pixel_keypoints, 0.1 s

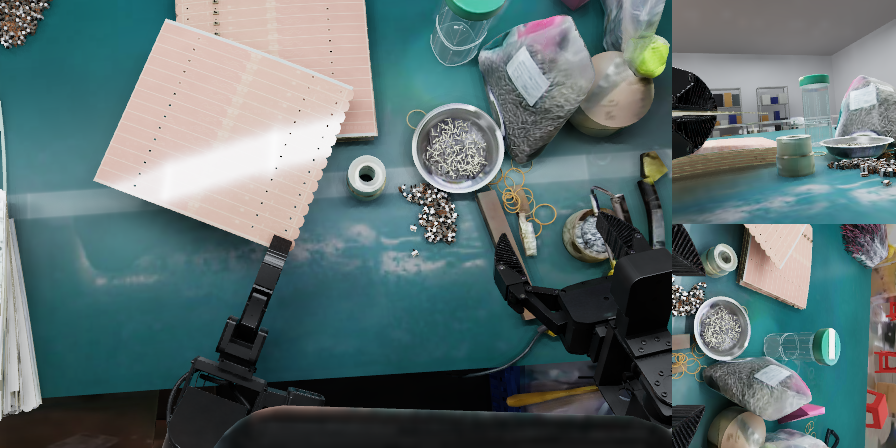R 237 0 759, -19 -68 71, 97 -22 5, 105. L -74 30 892, 35 -93 14, -9 12 99, 3. Camera 979, 0 -16 -99

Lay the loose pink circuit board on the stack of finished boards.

L418628504453503503453501508
